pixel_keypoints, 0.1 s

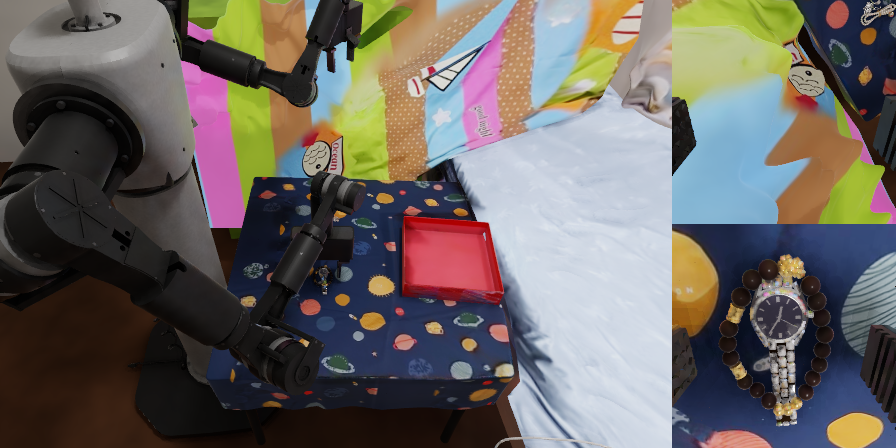R -32 120 1077, 0 72 70, 100 0 0, 72. L 14 -456 1190, 0 70 71, -61 56 -55, 80. Camera 866, 0 -71 -70

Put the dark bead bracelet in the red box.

R487523502472571502505571502 L505192500
